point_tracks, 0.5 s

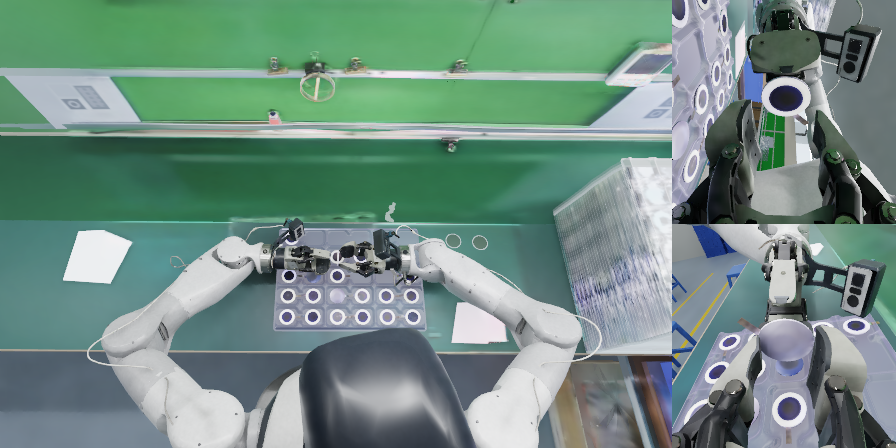R 16 91 1035, -100 -3 -3, 1 -83 55, 35. L -22 93 1035, 100 1 0, 1 -55 -83, 43. Camera 1108, 0 -40 -92
0: (387.3, 259.6, 1.039)
1: (342.2, 267.8, 1.020)
2: (342.2, 249.3, 1.050)
10: (282.4, 258.6, 1.035)
11: (327.7, 253.2, 1.008)
12: (328.0, 264.6, 1.061)

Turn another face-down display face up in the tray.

0: (387.3, 259.6, 1.039)
1: (342.1, 266.1, 1.023)
2: (342.1, 250.9, 1.048)
10: (287.7, 258.0, 1.036)
11: (333.0, 252.7, 1.010)
12: (333.0, 263.9, 1.062)
